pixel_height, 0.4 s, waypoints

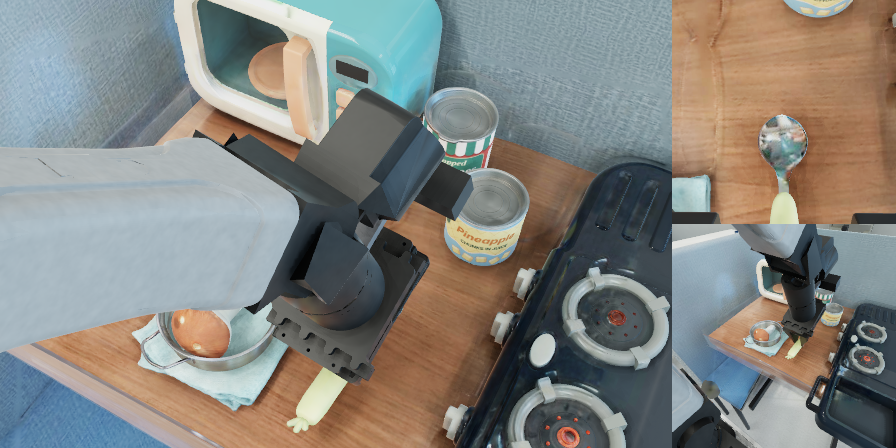R 2 548 279, 23 92 33, 83 -1 -56, 17. Camera 588, 0 80 60, 100 0 0

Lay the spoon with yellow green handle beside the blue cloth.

R331376030503492498486
